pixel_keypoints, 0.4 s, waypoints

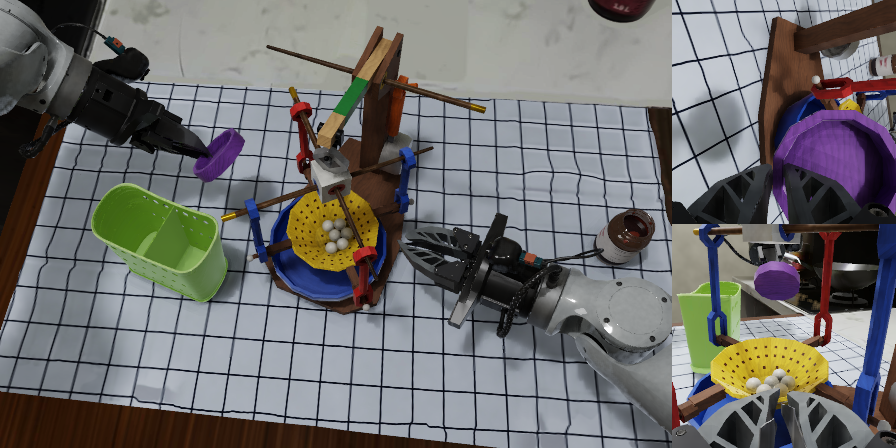R 92 26 750, -88 -35 33, 46 -81 37, 8. L -175 -89 782, 75 38 54, 60 -3 -80, 6. Camera 806, 0 -42 -91

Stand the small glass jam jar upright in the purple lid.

R695634488605556501622528500 L300354498391417499385420493
